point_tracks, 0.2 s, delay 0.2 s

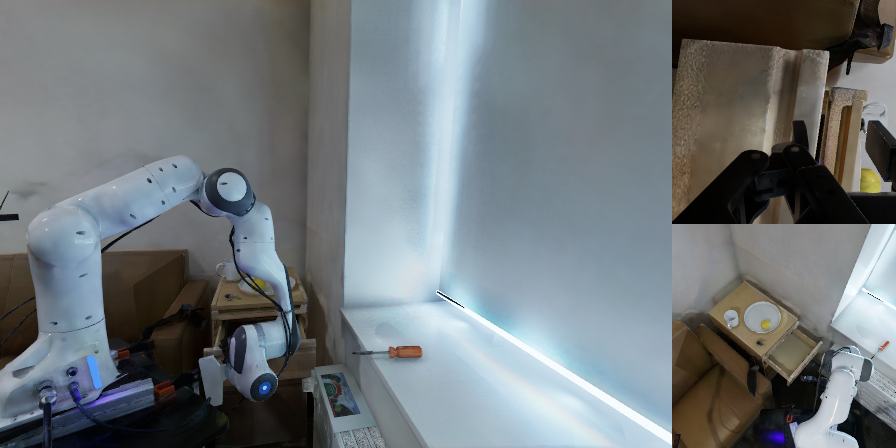R -364 417 1068, -57 9 82, -15 -99 0, 44. Camera 553, 2 -99 -13
0: (235.6, 362.1, 0.971)
1: (225.1, 362.6, 1.068)
2: (222.0, 343.1, 1.068)

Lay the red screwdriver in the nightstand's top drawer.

0: (249.0, 312.4, 0.966)
1: (241.5, 339.2, 1.031)
2: (231.0, 314.8, 1.058)
